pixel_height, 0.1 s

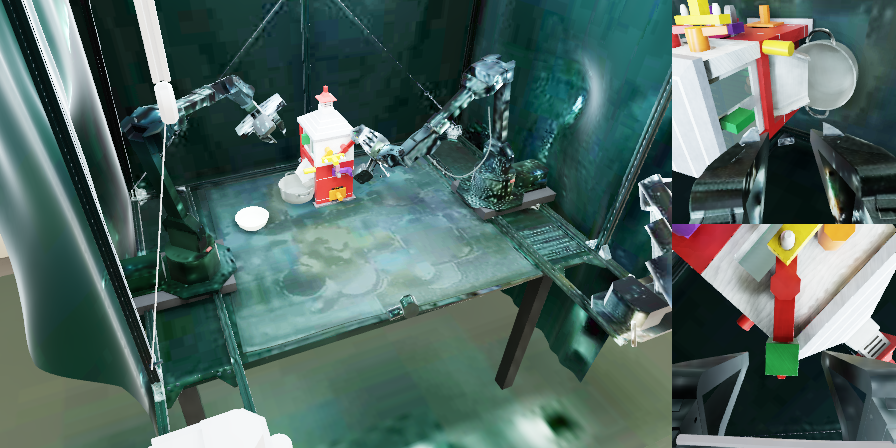R 70 700 1299, -55 18 82, -63 -73 -26, 52. L -167 682 1276, 50 84 22, -78 55 -31, 30. Camera 936, 0 62 78, 100 0 0

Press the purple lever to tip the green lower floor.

R363140238500500500501 L277135254500500500501
